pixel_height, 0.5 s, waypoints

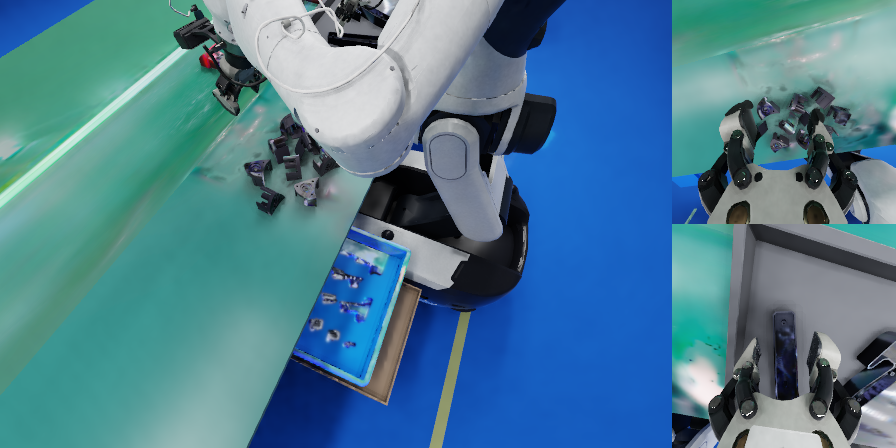R 36 572 1080, -41 91 6, 15 0 99, 68. L -193 453 552, -25 95 18, 58 0 81, 69. Camera 643, 4 88 46, 100 -4 0

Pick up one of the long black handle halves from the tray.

R339029055499499500499 L241098190500500500498
